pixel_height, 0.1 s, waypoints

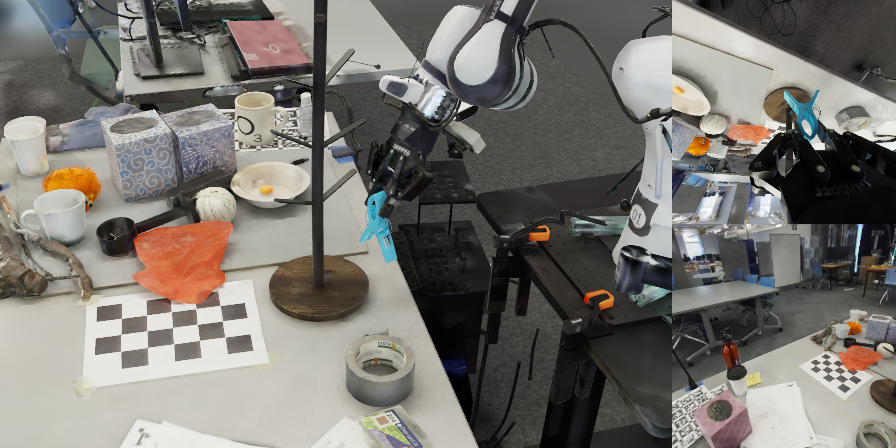R 71 747 1190, -43 86 -27, 56 2 -83, 33. Camera 898, 0 55 83, 100 0 0

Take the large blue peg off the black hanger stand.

R389233132495500507467
